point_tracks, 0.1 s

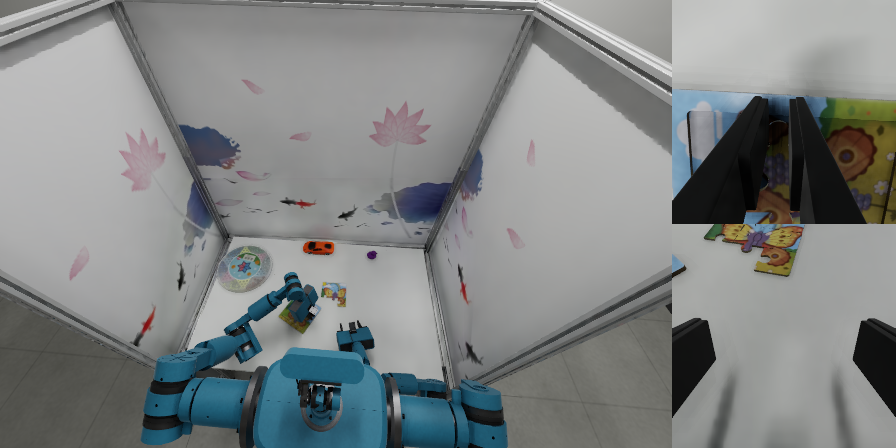R 62 457 1234, -14 -18 97, 99 -12 12, 72. L -119 435 1295, 21 73 65, -51 65 -56, 10. Camera 1294, 1 -65 -76
0: (355.3, 341.2, 1.117)
1: (339.8, 327.1, 1.229)
2: (359.7, 323.6, 1.239)
10: (303.7, 302.2, 1.217)
11: (309.2, 318.6, 1.287)
12: (312.8, 313.2, 1.304)

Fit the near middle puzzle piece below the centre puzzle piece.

0: (355.3, 341.2, 1.117)
1: (339.8, 327.1, 1.229)
2: (359.7, 323.7, 1.239)
10: (304.1, 301.9, 1.218)
11: (309.8, 317.9, 1.289)
12: (312.9, 313.3, 1.304)
